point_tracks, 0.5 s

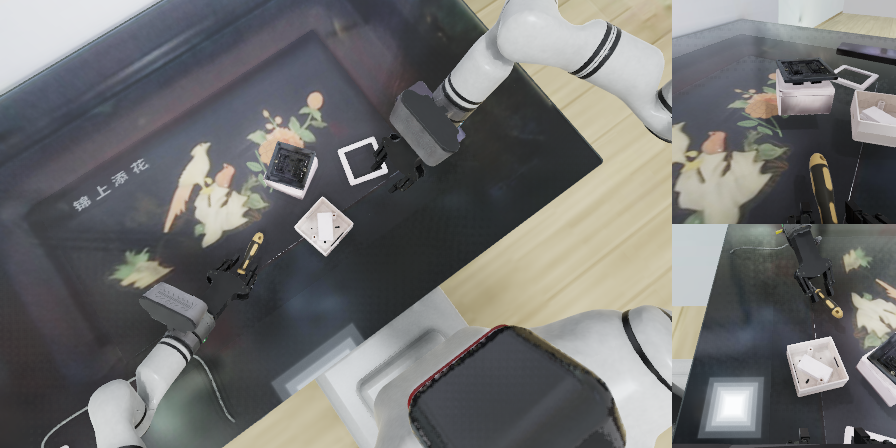R 90 -87 719, -38 43 82, -59 -80 15, 45. L -188 84 824, 35 -58 74, 90 44 -9, 35. Camera 841, 0 -19 -98
0: (425.1, 133.1, 0.621)
1: (398.3, 189.3, 0.714)
2: (376.2, 160.9, 0.724)
10: (208.8, 308.9, 0.736)
11: (255.2, 271.6, 0.821)
12: (231.4, 259.5, 0.826)

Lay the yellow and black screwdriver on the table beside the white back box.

0: (425.1, 133.3, 0.622)
1: (398.4, 189.6, 0.715)
2: (376.1, 160.9, 0.724)
10: (188.4, 328.0, 0.675)
11: (241.1, 285.6, 0.760)
12: (215.2, 272.3, 0.765)
